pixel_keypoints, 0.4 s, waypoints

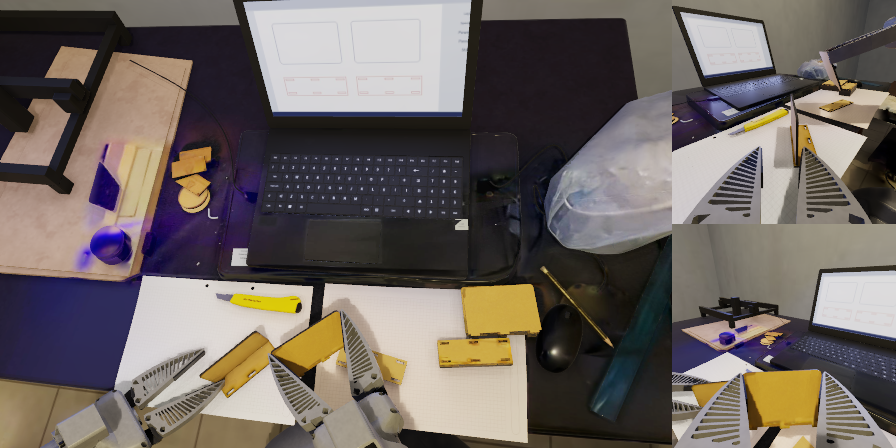R -33 154 690, -42 -59 69, 86 -51 9, 98. L -200 228 810, 78 -44 44, 61 71 -36, 50. Camera 812, -15 -41 -90

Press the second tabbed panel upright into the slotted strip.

R476810583395734533461658534 L298792502384751501360694504
